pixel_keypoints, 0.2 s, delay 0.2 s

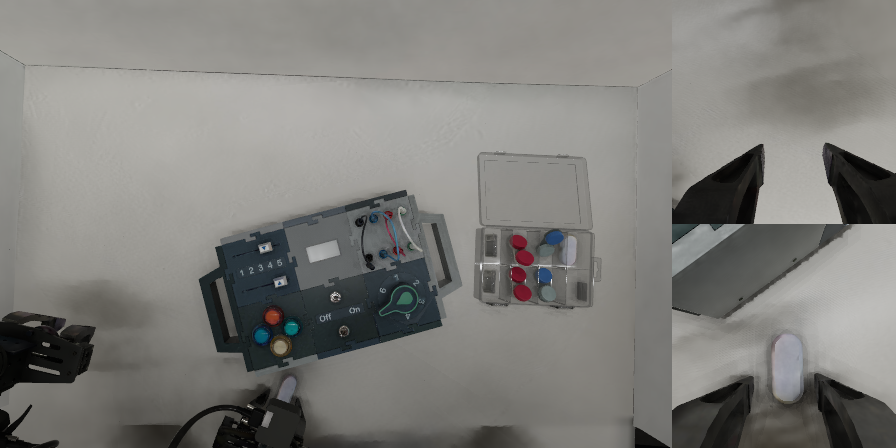R -94 306 604, 10 -29 95, 93 37 2, 47. L -381 150 507, -3 3 100, -96 -27 -2, 39. Camera 631, 2 -3 -100

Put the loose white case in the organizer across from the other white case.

R426856502438758503455768501 L162697500219645500261663500
